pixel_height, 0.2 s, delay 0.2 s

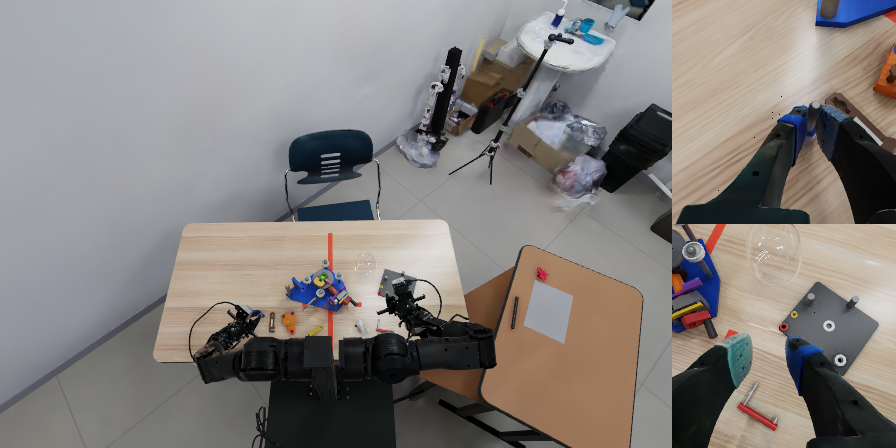R 182 1151 436, -26 64 73, 94 0 33, 20. L -298 1314 417, 54 49 68, 78 -1 -62, 7. Camera 1359, -1 85 53, 100 1 0

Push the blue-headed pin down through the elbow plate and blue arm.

R392292208500500500501 L260314044499500501493
